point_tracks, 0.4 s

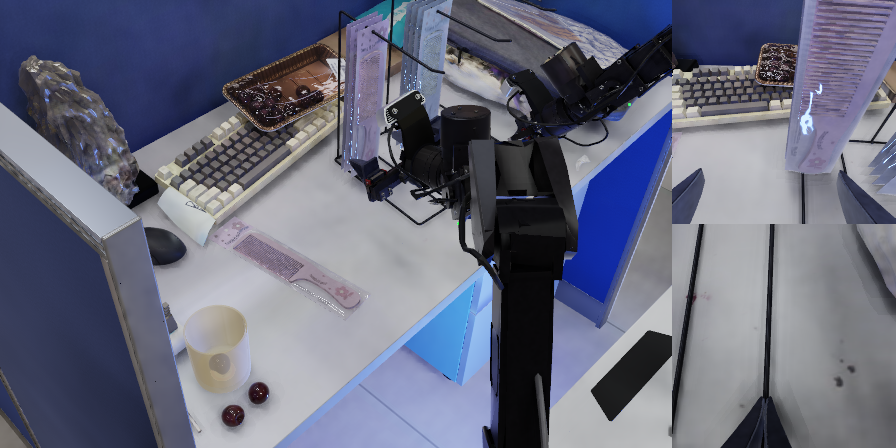R 307 -138 1338, -50 30 81, 75 -32 58, 4. L 60 -109 1140, -65 -28 71, 73 -50 47, 87. Camera 843, 0 -72 -70
0: (564.3, 115.9, 1.240)
1: (508.9, 146.5, 1.331)
2: (517.5, 142.9, 1.345)
10: (436.6, 169.5, 1.056)
11: (401.2, 134.4, 1.165)
12: (350.4, 167.4, 1.115)

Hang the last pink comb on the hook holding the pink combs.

0: (564.3, 115.9, 1.240)
1: (509.7, 146.1, 1.332)
2: (516.9, 143.1, 1.344)
10: (402.7, 177.4, 1.037)
11: (371.8, 157.8, 1.158)
12: (321.1, 193.8, 1.105)
